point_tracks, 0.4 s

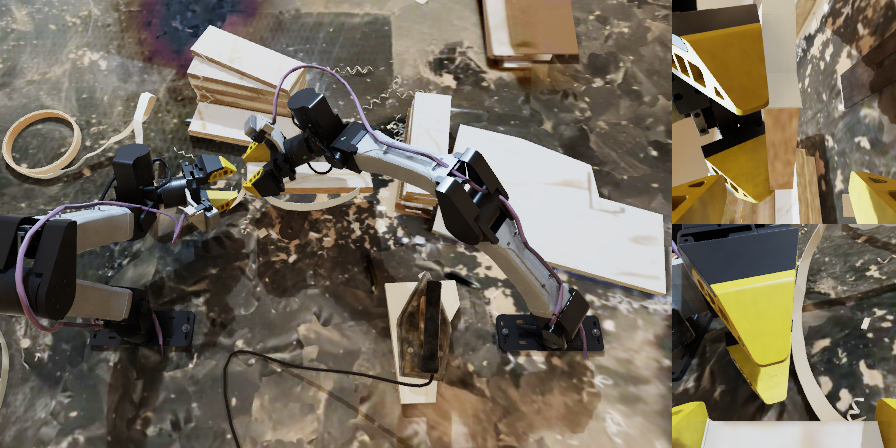R -172 -104 959, -91 36 22, -11 -72 69, 80. L -209 -81 960, 92 -19 34, -11 72 68, 60. Camera 962, -1 -39 -92
0: (303.6, 148.3, 0.933)
1: (249.5, 188.6, 0.925)
2: (249.9, 156.1, 0.994)
10: (168.2, 193.4, 0.918)
11: (231.7, 198.3, 0.987)
12: (229.9, 167.0, 0.932)

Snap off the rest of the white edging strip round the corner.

0: (302.9, 150.1, 0.938)
1: (249.6, 183.8, 0.945)
2: (250.0, 164.8, 0.986)
10: (182.2, 191.1, 0.929)
11: (244.2, 195.1, 0.998)
12: (242.6, 164.4, 0.942)
